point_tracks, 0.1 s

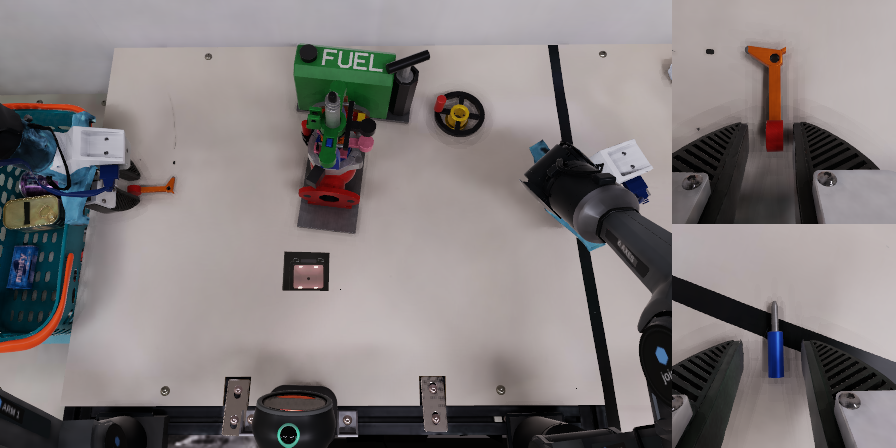R 360 -32 724, 48 6 88, 38 88 -27, 38. L -326 -58 741, 36 23 90, 8 96 -28, 30. Camera 709, -1 -28 -96
0: (564.9, 194.2, 0.619)
1: (559.1, 186.9, 0.732)
2: (578.5, 219.6, 0.716)
10: (62.1, 160.6, 0.632)
11: (128.9, 202.2, 0.734)
12: (130.2, 172.8, 0.748)

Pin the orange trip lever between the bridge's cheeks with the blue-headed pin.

0: (564.1, 196.4, 0.621)
1: (558.2, 188.7, 0.734)
2: (577.9, 220.6, 0.719)
10: (64.8, 162.8, 0.634)
11: (131.7, 204.2, 0.735)
12: (133.2, 175.1, 0.749)
